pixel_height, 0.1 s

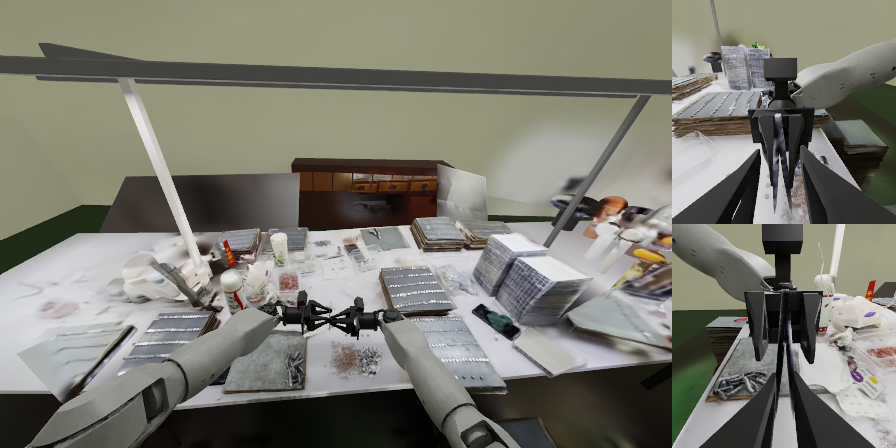R 5 689 475, -100 1 -1, -1 1 100, 15. L -9 661 476, 100 0 2, 2 0 -100, 36. Base. Camera 828, 1 52 86, 100 -2 0

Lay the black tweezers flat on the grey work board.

R333321138500500500485 L329316166500500500497
